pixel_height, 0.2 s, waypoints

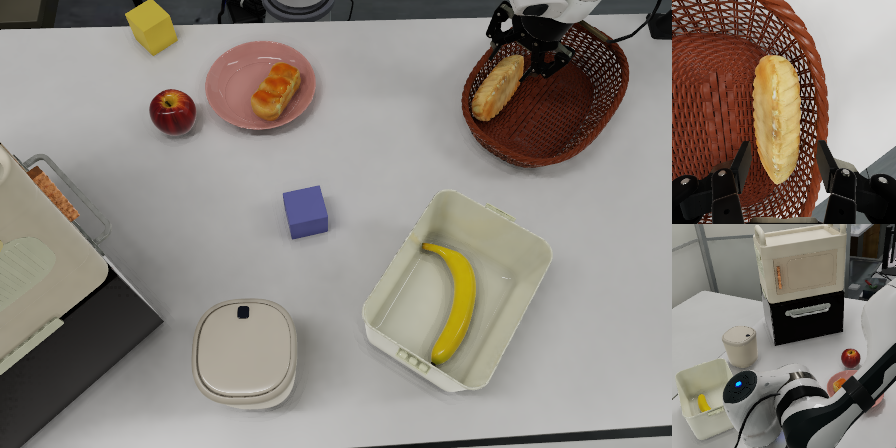R 311 757 651, -14 98 11, -79 -18 59, 61. Camera 858, 1 91 42, 100 -2 0

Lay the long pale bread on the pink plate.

R503079062499499499499
